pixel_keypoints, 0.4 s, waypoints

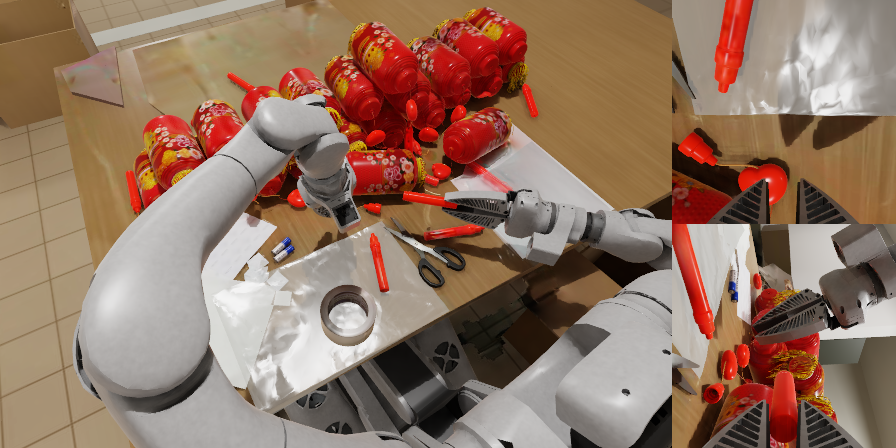R 230 -42 810, -96 -20 20, -3 -64 -76, 20. L -3 -32 854, 7 25 97, -90 44 -5, 20. Camera 749, 0 -58 -81

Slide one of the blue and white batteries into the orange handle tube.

R676486500613474491615464509 L467458485466489489488488482
